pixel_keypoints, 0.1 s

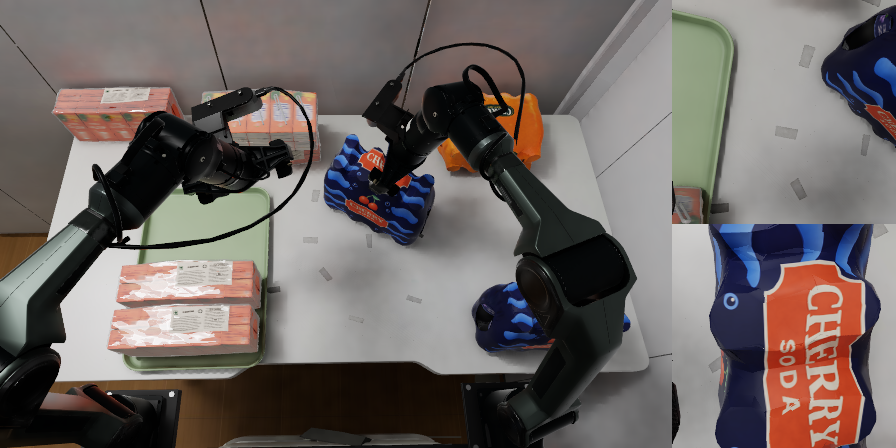R 97 -103 782, -26 24 93, 54 -77 35, 100. L -128 -74 687, 18 4 98, 94 -30 -16, 100. Camera 862, 2 -40 -92

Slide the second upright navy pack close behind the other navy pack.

R581375511537452510566383508 L386410500454412500386448500
